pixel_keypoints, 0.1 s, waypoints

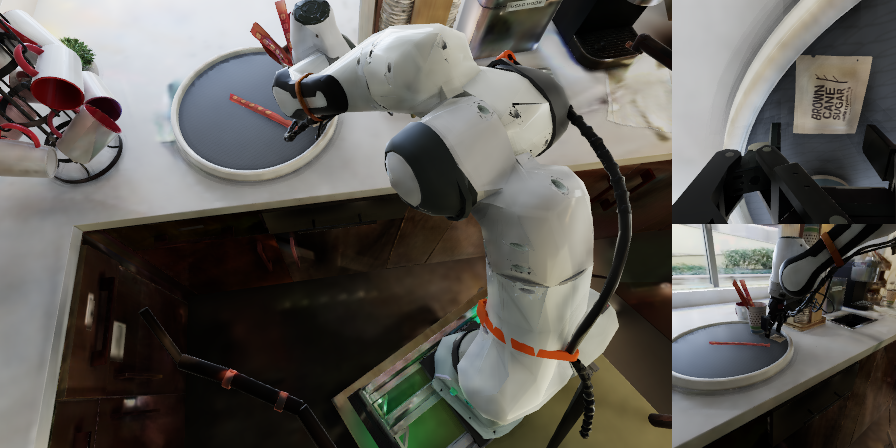R -61 -325 996, -6 20 98, -91 38 -13, 62. Camera 817, -1 -41 -91

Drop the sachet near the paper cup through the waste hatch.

R479291509492320510462336505
